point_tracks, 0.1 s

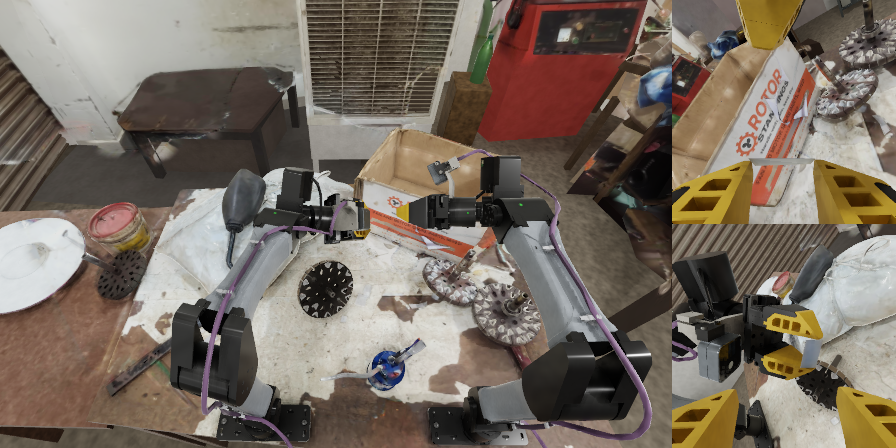R 142 -26 665, -92 -3 40, 40 -7 91, 57. L 64 -7 730, 90 2 44, 3 99 -11, 34. Camera 840, -1 -63 -78
0: (469.2, 212.0, 0.617)
1: (401.4, 211.9, 0.630)
2: (409.4, 210.6, 0.701)
10: (315.0, 219.0, 0.677)
11: (365.3, 232.6, 0.727)
12: (364.4, 208.8, 0.733)

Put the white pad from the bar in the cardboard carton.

0: (464.8, 212.7, 0.632)
1: (398.6, 212.9, 0.644)
2: (406.5, 214.1, 0.716)
10: (317.0, 212.7, 0.664)
11: (369.7, 224.7, 0.708)
12: (369.7, 202.2, 0.708)
